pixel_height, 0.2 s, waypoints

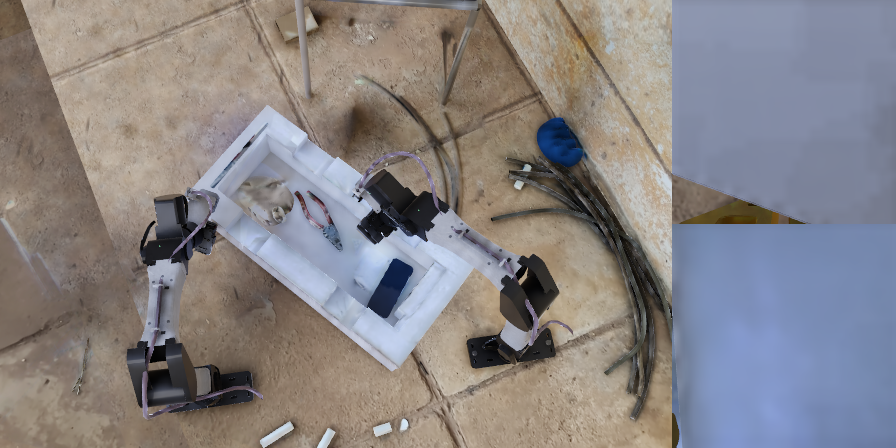R 91 1362 407, -28 92 29, 67 -4 75, 81. L -306 1372 381, 15 86 48, 94 2 -34, 2. Camera 1511, -1 96 27, 100 1 0

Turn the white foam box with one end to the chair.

R385218153498513502499 L216204149510515493501
